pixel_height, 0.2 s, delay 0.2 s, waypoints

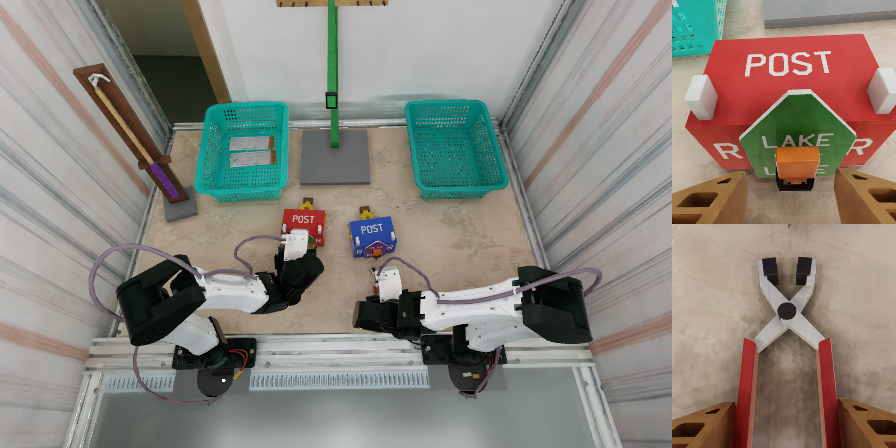R 116 920 298, -7 81 58, 98 -4 17, 48. L -108 888 431, 5 48 88, 100 2 -6, 42. Camera 950, -1 87 49, 100 1 0

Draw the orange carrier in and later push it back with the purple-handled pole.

R362296044500500505499 L279247096501499499501
